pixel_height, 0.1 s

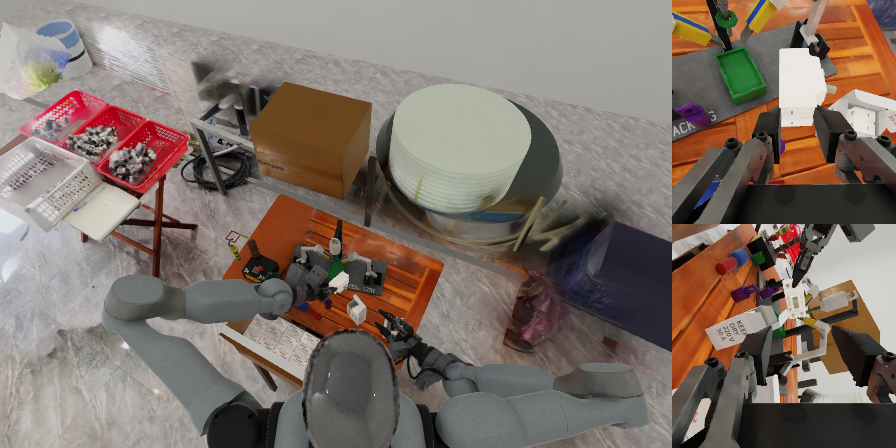R 108 1183 469, -69 17 71, 17 -91 39, 54. L -39 1202 587, 52 72 45, 76 -16 -63, 29. Camera 1338, -2 82 57, 100 2 0

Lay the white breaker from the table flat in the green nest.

R379319155500500500501 L332288125507485502471
